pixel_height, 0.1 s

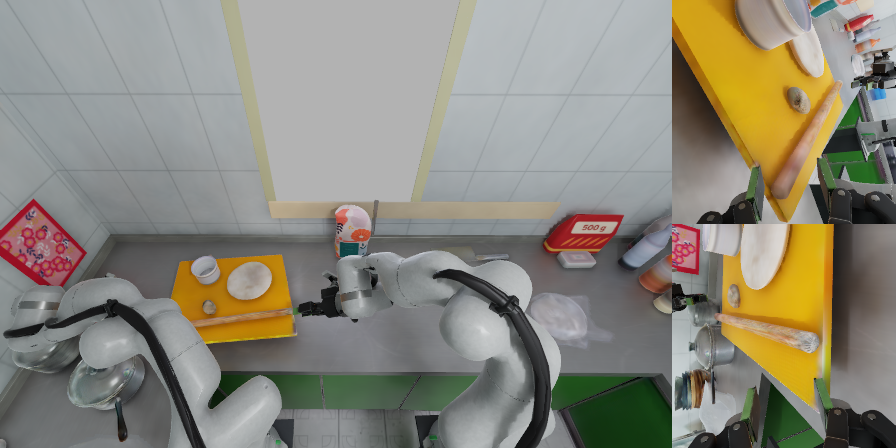R -127 992 499, -86 50 7, 50 82 29, 53. L -667 993 510, 87 45 19, 49 -84 -21, 52. Camera 1135, 0 73 68, 100 0 0

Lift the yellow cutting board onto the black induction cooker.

R300312142499500500501 L149310139500499500501
